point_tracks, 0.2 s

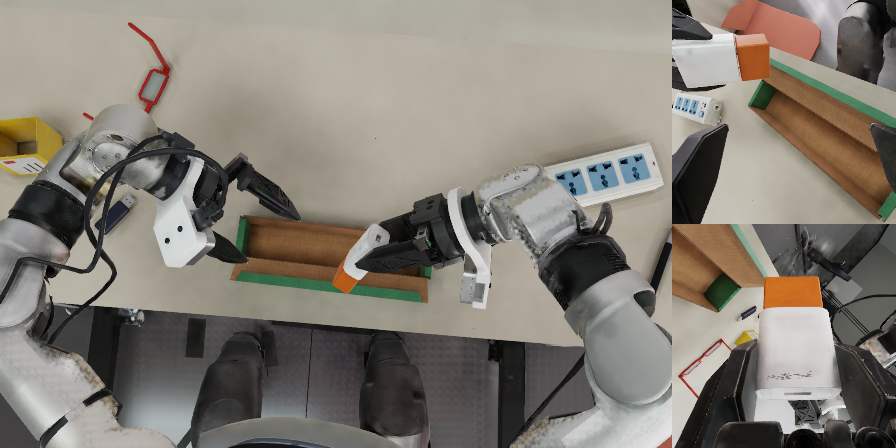R 34 25 691, -85 29 43, -23 53 -82, 39. L -76 14 705, 72 49 49, -69 53 49, 81. Camera 852, 0 -19 -98
0: (480.9, 213.1, 0.639)
1: (374.4, 232.9, 0.715)
2: (363.3, 265.9, 0.667)
10: (164.6, 176.6, 0.646)
11: (232.6, 261.8, 0.730)
12: (294.9, 211.5, 0.680)

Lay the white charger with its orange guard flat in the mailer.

0: (457.4, 208.0, 0.643)
1: (348.6, 235.1, 0.706)
2: (342.1, 261.8, 0.666)
10: (162.0, 176.5, 0.648)
11: (237.2, 264.5, 0.722)
12: (295.1, 207.0, 0.671)
